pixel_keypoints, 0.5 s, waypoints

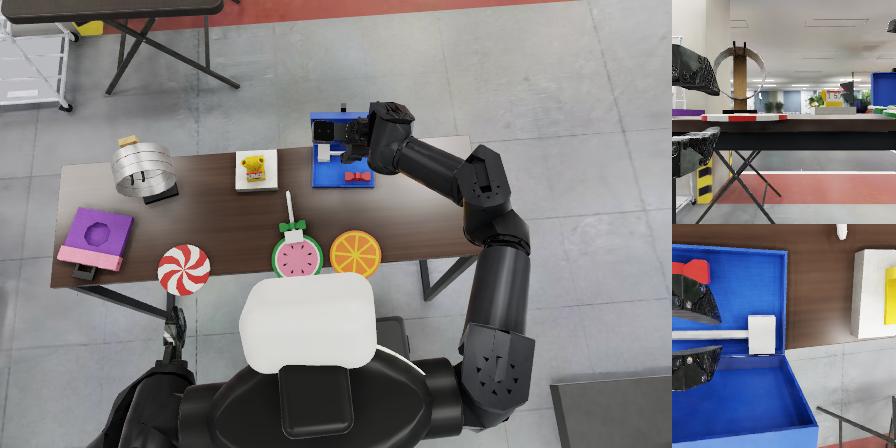R 18 -195 1325, -27 5 96, 0 -100 5, 24. L -392 216 1236, 1 -95 30, 1 30 95, 34. Camera 1269, -1 -30 -95

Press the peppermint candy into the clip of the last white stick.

R518380523505404521505384521 L341677517349606519342601514
